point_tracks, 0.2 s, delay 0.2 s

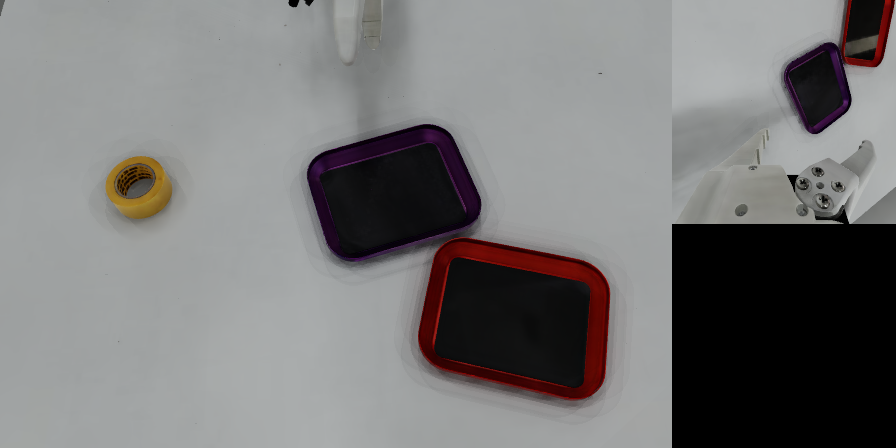R 22 -124 410, 13 82 56, -21 58 -79, 77. Camera 367, -8 -46 -88
0: (346.3, -168.5, 0.343)
1: (379.1, 18.5, 0.449)
2: (355.7, 66.9, 0.372)

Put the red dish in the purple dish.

0: (405.6, -99.4, 0.310)
1: (426.4, 81.6, 0.409)
2: (415.7, 130.7, 0.367)
